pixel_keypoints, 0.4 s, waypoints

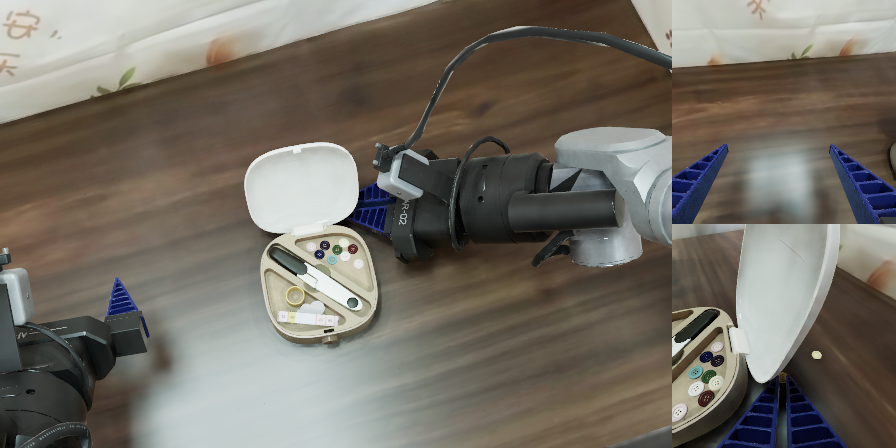R 9 -17 937, -87 3 50, 17 -93 34, 9. L -260 67 793, -13 -56 82, 99 -17 4, 103. Camera 881, 0 -35 -94

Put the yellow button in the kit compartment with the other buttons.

R623471484519491486522463484
